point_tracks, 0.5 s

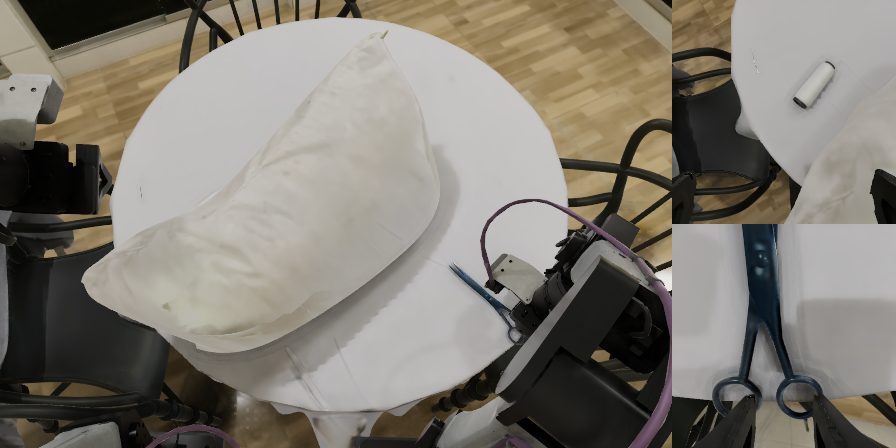R 304 153 762, 1 44 90, 72 -63 30, 29. L -302 -49 532, 2 -5 100, 100 5 -1, 90. Camera 771, 0 -45 -89
0: (560.7, 298.6, 0.655)
1: (520.0, 332.4, 0.755)
2: (538.8, 310.9, 0.770)
10: (-21.7, 173.6, 0.412)
11: (110.3, 181.3, 0.531)
12: (11.3, 176.7, 0.532)

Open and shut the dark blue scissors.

0: (558.5, 300.3, 0.650)
1: (517.6, 334.7, 0.750)
2: (536.5, 313.2, 0.765)
